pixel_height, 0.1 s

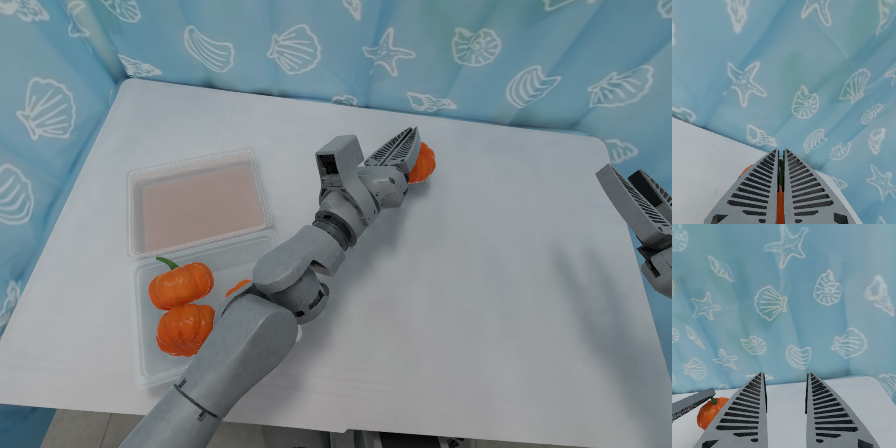R 418 357 250, -13 18 98, 97 25 8, 54. L 164 450 386, 57 13 82, 69 -62 -38, 5. Camera 560, 7 90 43, 100 -7 0

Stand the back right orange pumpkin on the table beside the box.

R625179203500500500499 L413135104501500500499
